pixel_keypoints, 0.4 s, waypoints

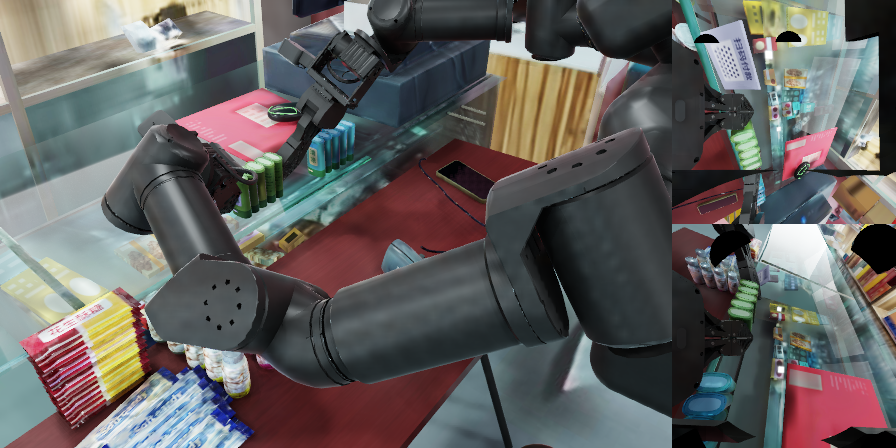R -106 -95 1136, -56 76 32, 41 -8 91, 0. L -190 -35 1049, -3 26 96, 71 -67 21, 0. Camera 694, 0 -82 -57

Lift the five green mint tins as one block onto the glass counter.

R475355493436435489441435490 L386436509402463508394474509
